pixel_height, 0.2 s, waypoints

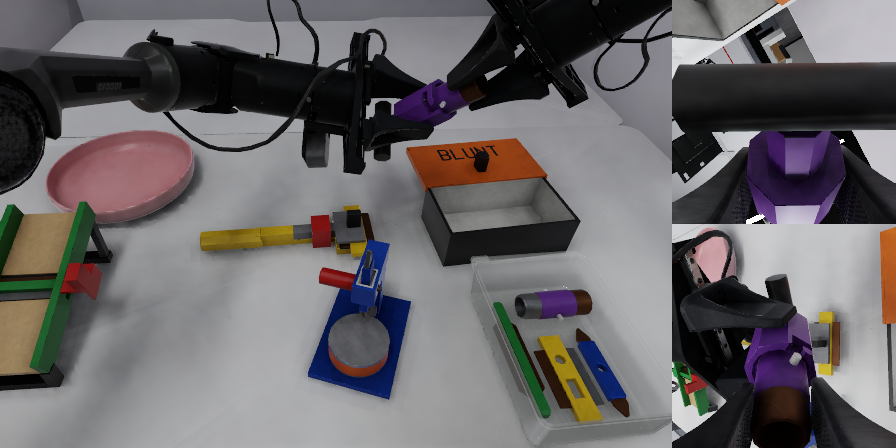R 135 205 433, -68 69 24, 72 68 12, 30. L 93 247 457, 98 20 5, 5 -48 88, 42. Camera 427, 0 67 74, 100 0 0

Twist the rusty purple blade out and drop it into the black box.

R470086221495506504470 L422110182501501498458
